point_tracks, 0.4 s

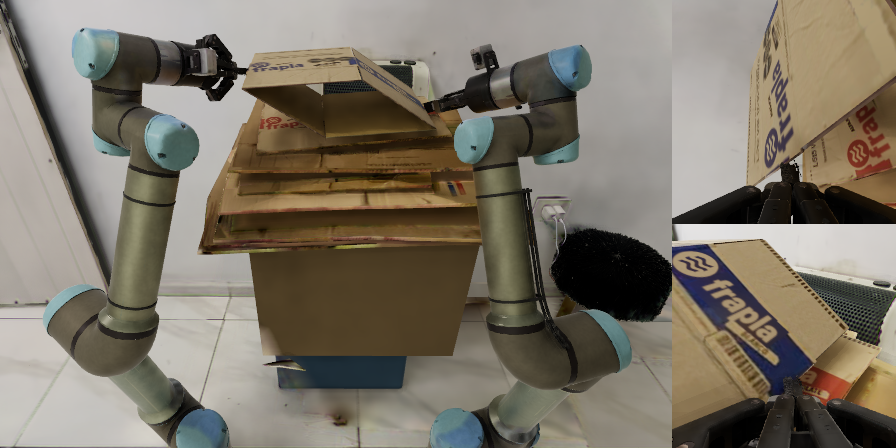R 214 -265 967, -61 -1 79, 73 -38 56, 0. L -202 -321 904, 56 -19 80, 0 97 23, 0. Camera 1213, 1 -83 -56
0: (477.0, 94.8, 0.872)
1: (427.8, 107.8, 0.961)
2: (433.3, 105.8, 0.972)
10: (193.0, 66.2, 0.807)
11: (240.6, 77.0, 0.906)
12: (240.0, 66.9, 0.901)

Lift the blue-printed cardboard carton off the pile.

0: (477.0, 94.8, 0.872)
1: (427.9, 107.8, 0.961)
2: (433.3, 105.8, 0.972)
10: (198.7, 60.9, 0.805)
11: (246.6, 70.9, 0.901)
12: (246.1, 60.7, 0.896)
